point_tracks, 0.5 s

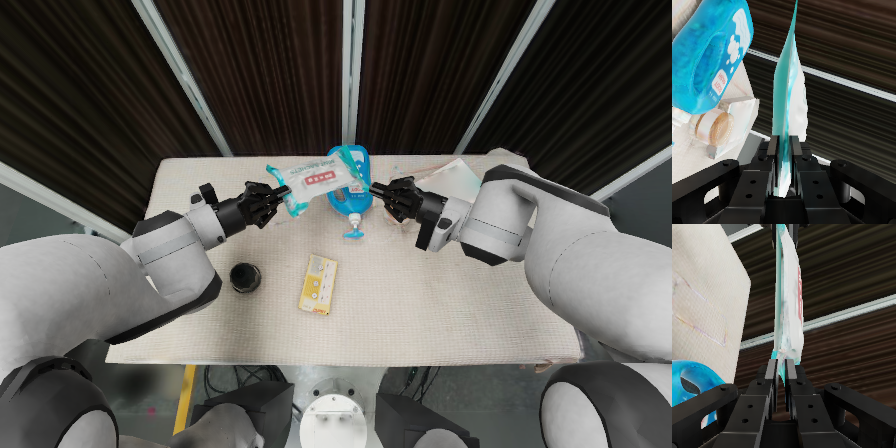R 98 -79 777, -86 -38 34, 1 -68 -73, 6. L -121 -68 757, 82 -42 40, 0 -69 -73, 8. Camera 908, 0 -37 -93
0: (426.9, 208.6, 0.736)
1: (377.3, 194.3, 0.786)
2: (378.5, 185.9, 0.767)
10: (233.5, 215.7, 0.710)
11: (282.1, 189.3, 0.747)
12: (283.5, 198.5, 0.767)

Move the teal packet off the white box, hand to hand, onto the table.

0: (425.8, 210.0, 0.736)
1: (376.2, 195.9, 0.786)
2: (377.1, 188.2, 0.769)
10: (234.6, 211.4, 0.718)
11: (282.9, 186.8, 0.758)
12: (283.9, 193.4, 0.772)
